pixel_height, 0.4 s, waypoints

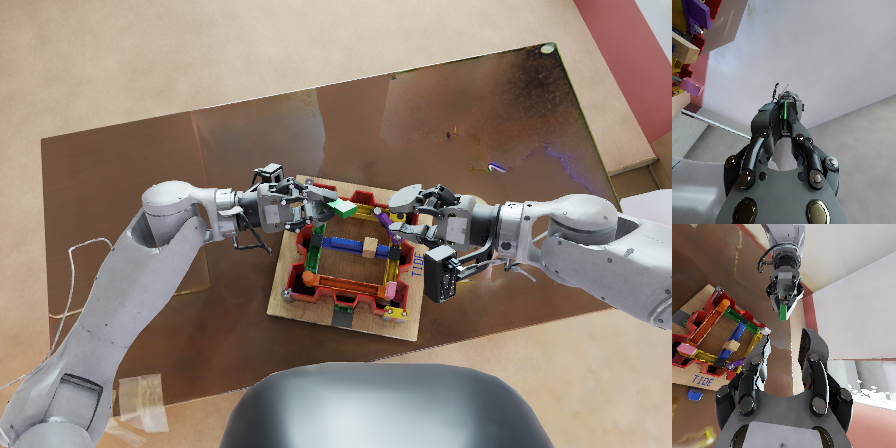R 86 687 216, -91 33 23, -11 -75 65, 41. L -7 738 256, 99 2 13, -7 -76 64, 3. Camera 1005, 0 96 28, 100 0 0

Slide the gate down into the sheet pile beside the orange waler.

R386213313499501500501 L333199269499499497497
